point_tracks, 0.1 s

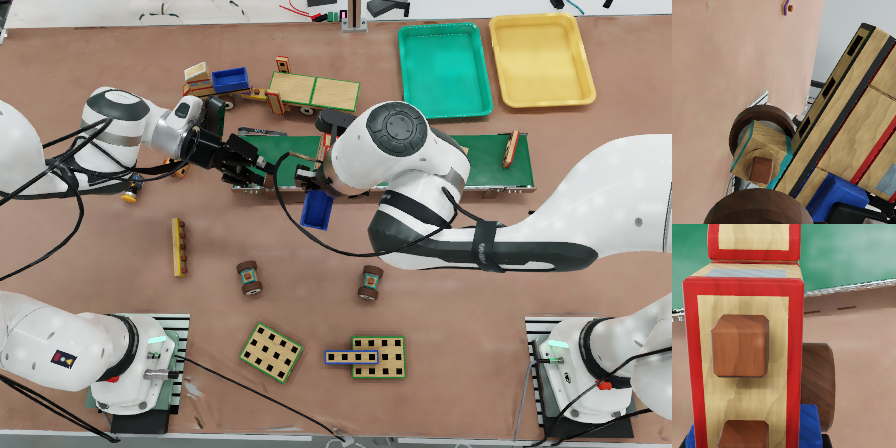R -29 -66 789, -29 11 95, 94 20 26, 53. L -140 -99 825, 92 38 13, 30 -43 -85, 52. Camera 1024, -4 -31 -95
0: (339.0, 177.0, 0.675)
1: (303.6, 186.5, 0.780)
2: (338.5, 194.8, 0.798)
10: (212.9, 152.9, 0.809)
11: (271.2, 166.8, 0.794)
12: (265.7, 185.2, 0.855)

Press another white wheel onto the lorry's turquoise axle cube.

0: (341.7, 177.8, 0.673)
1: (315.9, 189.5, 0.783)
2: (331.4, 193.1, 0.791)
10: (211.9, 153.7, 0.805)
11: (268.8, 173.2, 0.808)
12: (266.3, 181.3, 0.836)
